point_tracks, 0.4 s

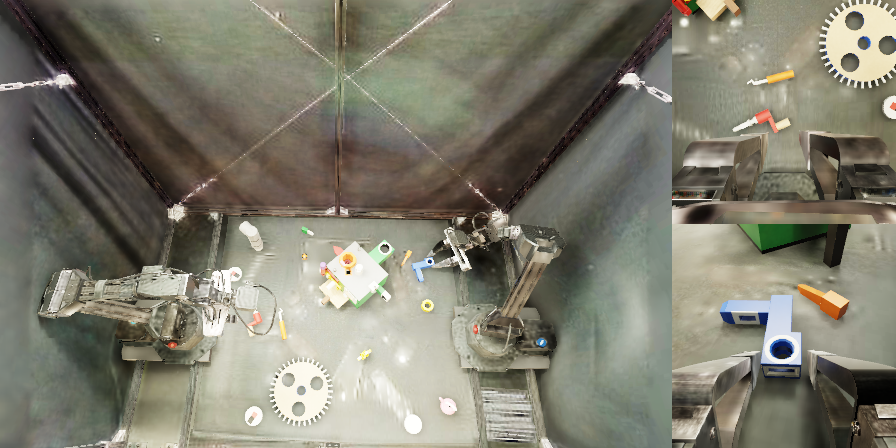R 333 126 1312, -83 44 34, -26 -85 46, 35. L -255 226 975, 28 43 86, -2 89 -45, 24. Camera 1250, 1 -44 -90
0: (465.3, 245.9, 1.272)
1: (435.5, 267.7, 1.300)
2: (429.4, 253.5, 1.325)
10: (210.0, 300.0, 0.873)
11: (235.4, 320.9, 0.966)
12: (237.7, 303.7, 0.985)

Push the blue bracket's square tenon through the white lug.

0: (475.4, 241.3, 1.258)
1: (444.7, 263.0, 1.288)
2: (438.8, 248.9, 1.312)
10: (209.9, 299.9, 0.873)
11: (235.4, 320.8, 0.966)
12: (237.7, 303.8, 0.985)
